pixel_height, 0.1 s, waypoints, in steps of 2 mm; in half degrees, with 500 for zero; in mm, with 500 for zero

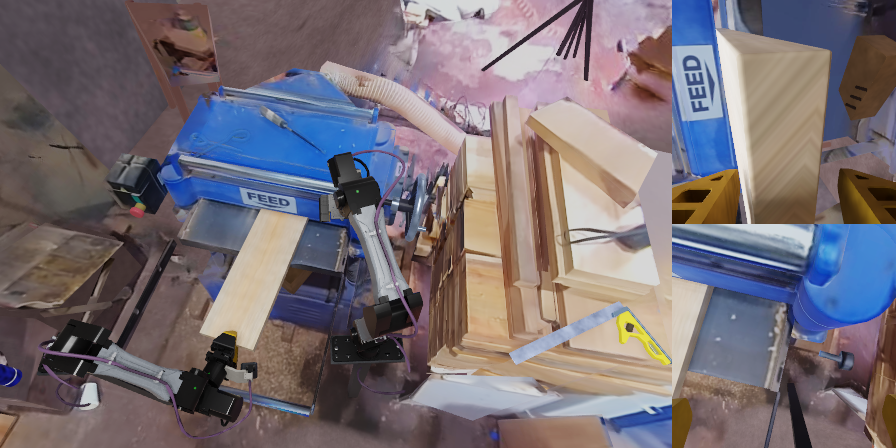R 49 823 563, 1 89 45, 100 -3 3, 93. L -254 1054 293, 29 33 90, -9 94 -32, 46. Camera 1894, 2 84 54, 100 -2 0

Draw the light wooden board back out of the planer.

R357207547500500500491 L233335426499498501522
